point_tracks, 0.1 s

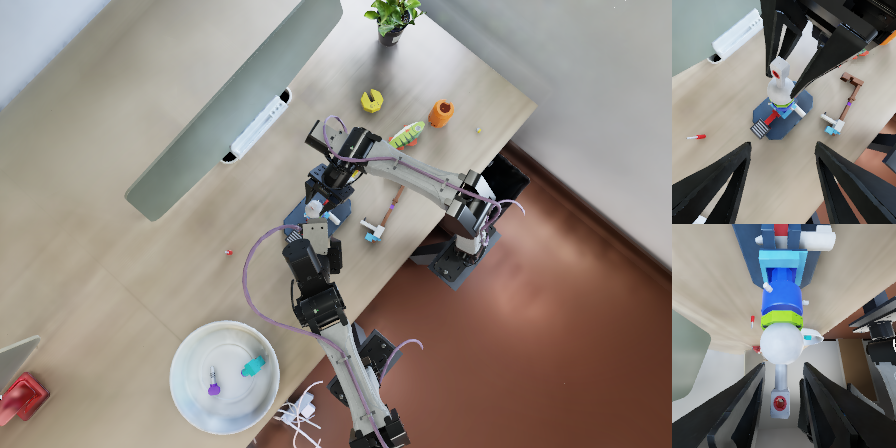R -49 -43 986, -47 63 62, 76 64 -7, 38. L -46 42 951, -3 -49 87, 100 -6 0, 63. Camera 1176, 0 -10 -100
0: (339.3, 171.1, 0.911)
1: (306.8, 198.4, 0.988)
2: (325.1, 213.8, 0.983)
10: (315.8, 272.1, 0.846)
11: (334.1, 240.7, 0.951)
12: (298.7, 242.9, 0.951)

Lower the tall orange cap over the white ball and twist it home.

0: (339.8, 171.3, 0.909)
1: (306.6, 198.5, 0.985)
2: (325.3, 214.4, 0.980)
10: (315.8, 272.0, 0.846)
11: (334.0, 240.7, 0.951)
12: (298.9, 242.9, 0.951)
